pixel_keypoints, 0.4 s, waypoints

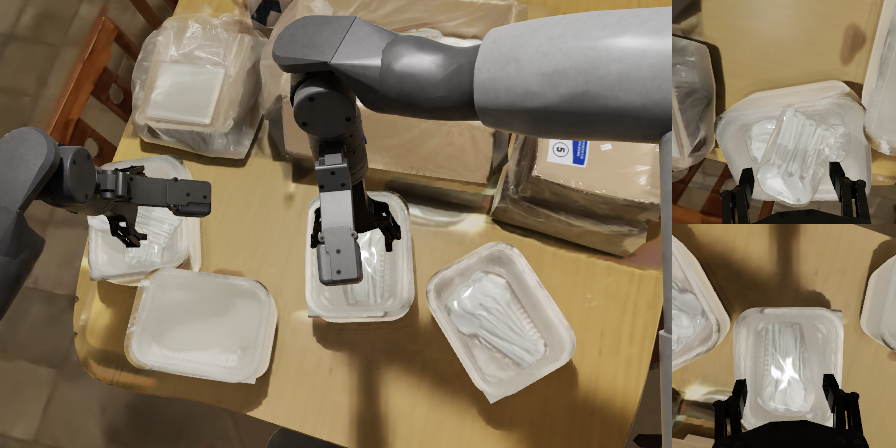R 27 28 766, 14 61 78, -99 10 10, 72. L -274 -22 850, 6 11 99, -2 99 -11, 72. Camera 916, -9 -32 -94

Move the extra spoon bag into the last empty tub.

R509439500559527500484538500 L287442531309530512335445528
